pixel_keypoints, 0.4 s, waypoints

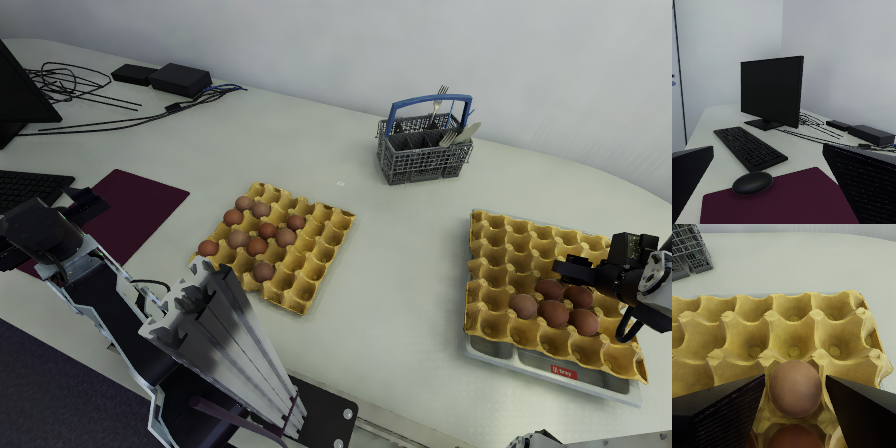R 462 88 583, 20 -2 98, 95 24 -19, 48. L -514 -29 534, -76 -50 41, 65 -61 45, 88. Camera 627, 0 -62 -79

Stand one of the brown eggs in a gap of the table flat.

R787594510721566509763581508 L230529500235448500167503499
